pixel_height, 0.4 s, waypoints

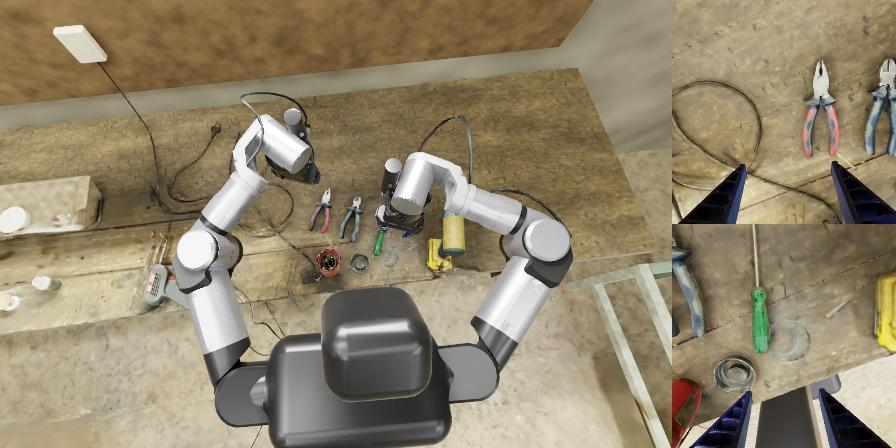R 158 920 292, 1 100 0, 97 -1 -26, 49. L -110 871 434, 6 97 23, 97 0 -26, 62. Camera 1083, -1 95 33, 100 1 0

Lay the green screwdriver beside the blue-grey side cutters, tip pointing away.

done
